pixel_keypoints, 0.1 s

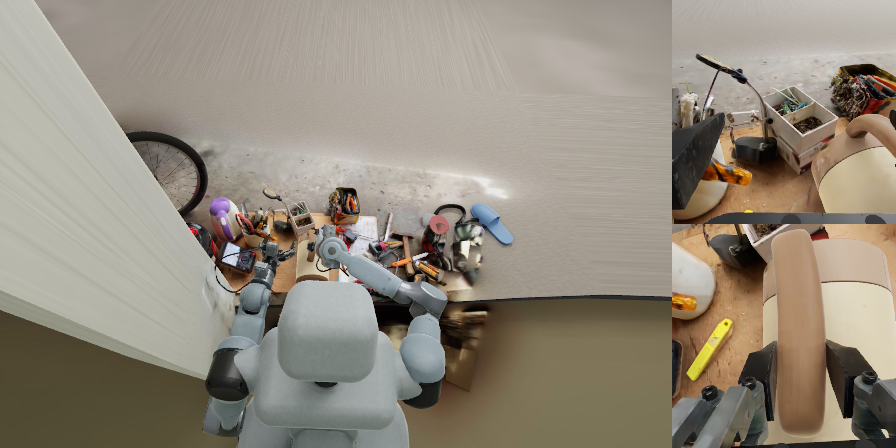R -101 97 1397, -31 2 95, 94 16 31, 30. L -216 51 1316, 19 -67 71, 98 19 -9, 101. Camera 1421, 3 -53 -85

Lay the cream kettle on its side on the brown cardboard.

R484532501475529504479530498
